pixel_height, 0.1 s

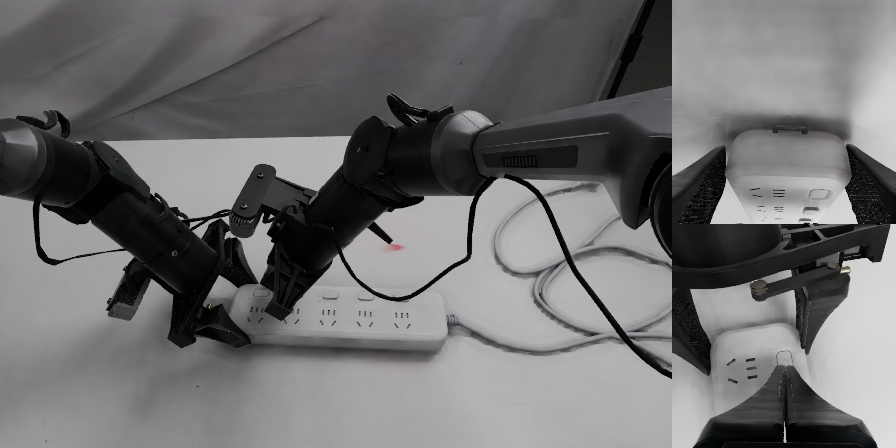R -83 410 347, -55 82 13, 23 1 97, 0. L -122 444 332, 52 86 -3, 4 2 100, 73. Camera 465, -2 68 73, 100 2 0

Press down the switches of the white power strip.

R284279059499500501500 L242309021500500500459
